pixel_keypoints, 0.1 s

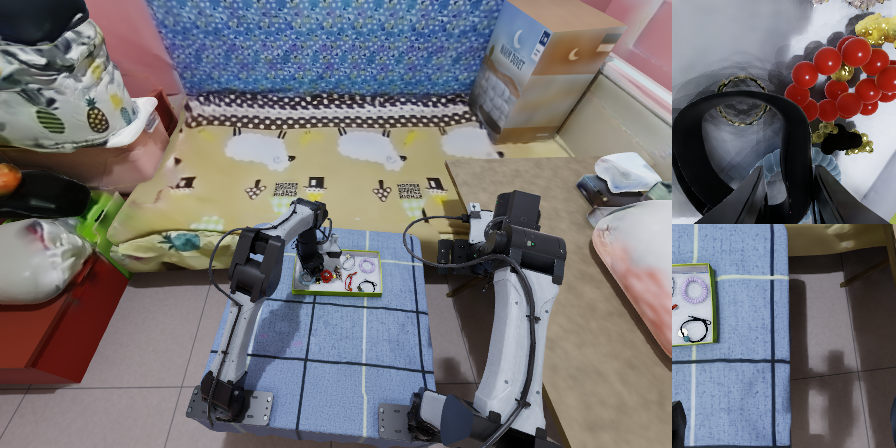R 277 79 642, 3 17 99, 100 7 -4, 98. L -80 152 959, 4 79 61, 36 56 -75, 24. Camera 869, 2 -63 -78

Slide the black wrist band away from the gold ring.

R653550500599551500654557500 L473529498478577501475566494
